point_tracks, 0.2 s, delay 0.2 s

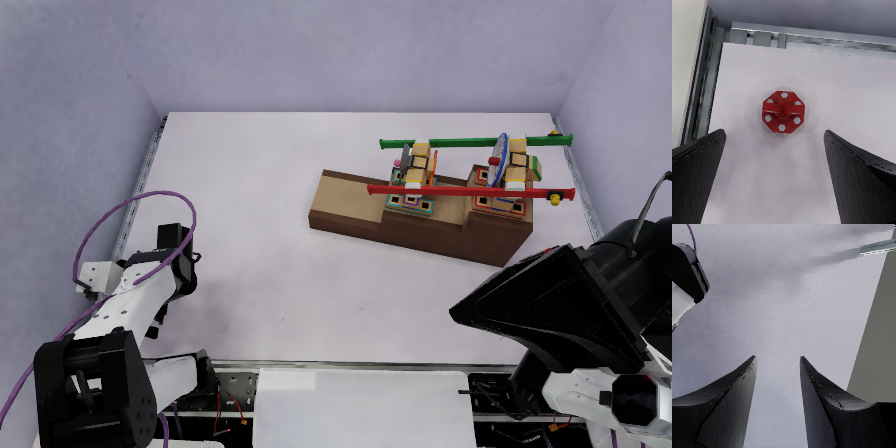R 116 73 318, -83 43 -36, 23 -34 -91, 34. L -404 177 802, -83 35 43, -9 -85 52, 79. Camera 836, -2 -51 -86
0: (574.1, 248.8, 0.361)
1: (464.2, 320.4, 0.342)
2: (502.0, 311.8, 0.293)
10: (173.9, 295.9, 0.750)
11: (139.0, 289.3, 0.828)
12: (130.2, 336.9, 0.776)

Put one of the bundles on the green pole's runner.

0: (574.2, 248.8, 0.361)
1: (464.0, 320.5, 0.342)
2: (502.4, 311.7, 0.293)
10: (175.5, 297.7, 0.757)
11: (142.7, 289.8, 0.838)
12: (132.6, 336.8, 0.786)
